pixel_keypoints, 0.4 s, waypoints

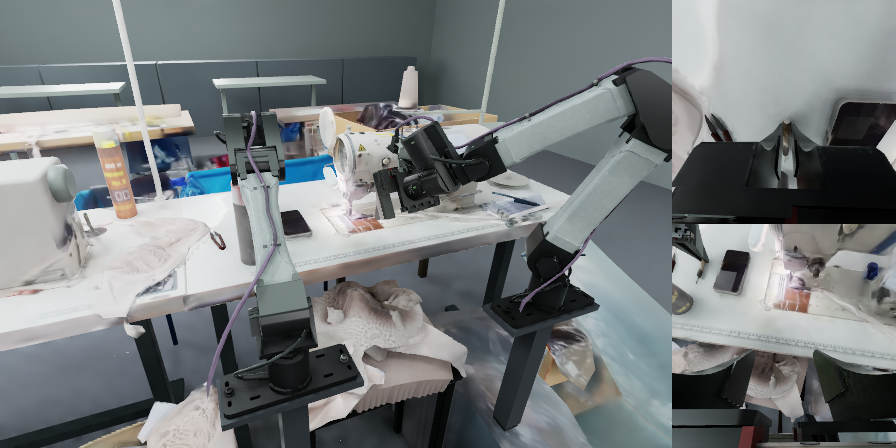R 132 -34 842, -42 8 91, 87 -24 42, 86. L -224 -6 1020, -12 70 71, 92 -18 34, 11. Camera 480, 0 -89 -46

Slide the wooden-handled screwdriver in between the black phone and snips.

R592467500538487498577470502 L417448501422496499415498503
